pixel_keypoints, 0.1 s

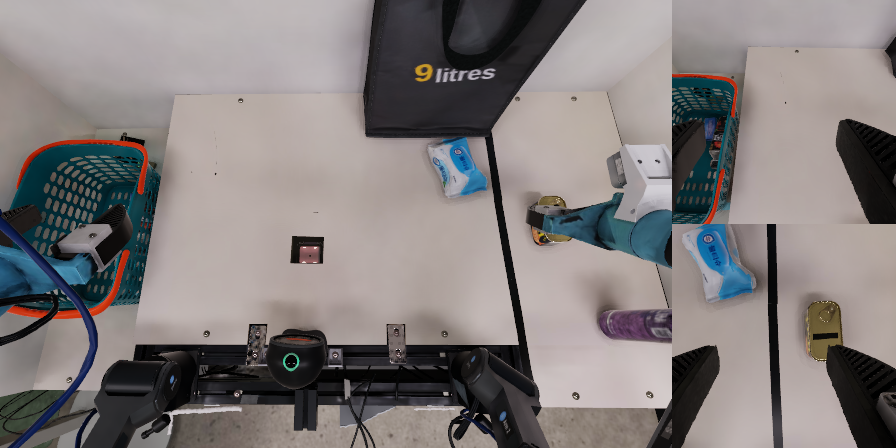R 364 -18 501, 6 -21 98, 100 0 -6, 81. L -312 -8 379, 3 -56 83, 100 0 -3, 95. Camera 827, -1 -29 -96

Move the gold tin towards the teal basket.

R802501569708488555768485558
